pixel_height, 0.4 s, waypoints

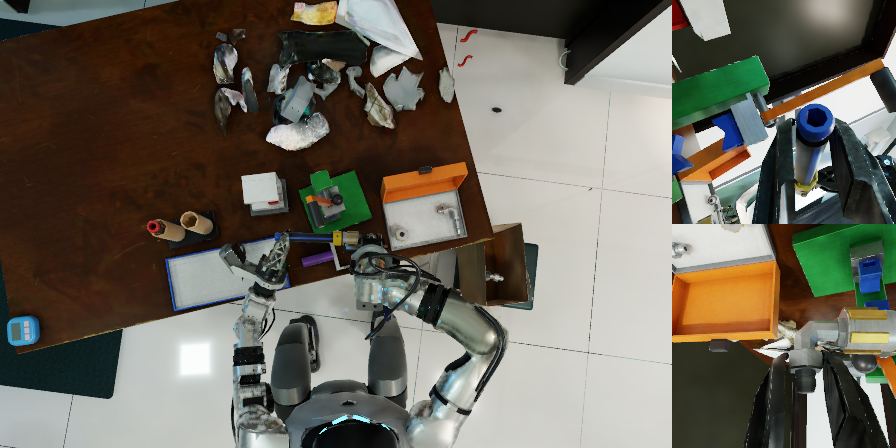R 68 996 76, 5 87 50, -100 4 4, 19. L -97 1025 82, 39 -42 82, -5 -90 -43, 18. Camera 1189, 0 99 10, 100 0 0

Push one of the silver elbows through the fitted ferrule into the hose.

R371238192500500500481 L286235165500499500527
